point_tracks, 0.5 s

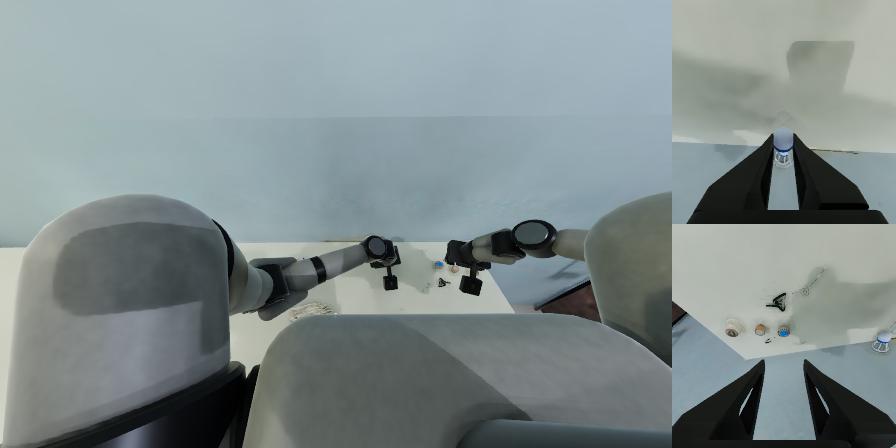R 385 119 608, 10 39 91, -96 -19 19, 47. L 162 142 724, -3 36 93, -99 10 -8, 21. Base. Camera 655, -1 -70 -71
0: (476.5, 251.0, 0.499)
1: (466.3, 263.1, 0.602)
2: (443.8, 258.4, 0.615)
10: (387.2, 254.4, 0.612)
11: (372.9, 261.5, 0.722)
12: (383.4, 260.2, 0.725)
base: (0.000, 0.000, 0.000)

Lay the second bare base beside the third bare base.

0: (476.4, 251.0, 0.498)
1: (466.5, 263.1, 0.602)
2: (443.6, 258.3, 0.615)
10: (382.4, 242.6, 0.567)
11: (368.6, 251.7, 0.678)
12: (378.6, 250.5, 0.681)
